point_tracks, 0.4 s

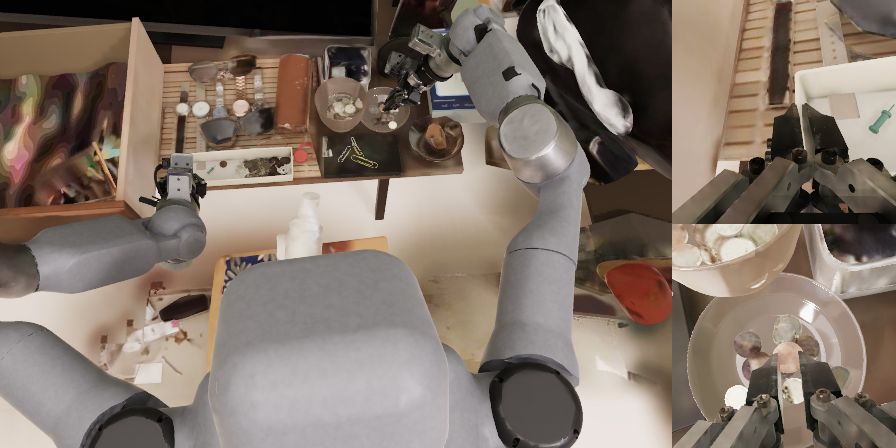R 112 -263 1322, -48 27 83, 15 -91 39, 15. L -322 -121 1262, -18 -48 86, 98 2 22, 5. Camera 1139, -1 -40 -92
0: (418.6, 80.3, 1.222)
1: (385.5, 112.6, 1.315)
2: (387.4, 99.5, 1.329)
10: (182.2, 191.4, 1.159)
11: (190.6, 167.3, 1.265)
12: (178.6, 166.8, 1.260)

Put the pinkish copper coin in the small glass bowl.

0: (418.8, 80.2, 1.222)
1: (385.1, 115.2, 1.312)
2: (387.9, 96.5, 1.332)
10: (182.2, 191.3, 1.159)
11: (189.7, 167.2, 1.265)
12: (179.7, 166.8, 1.260)
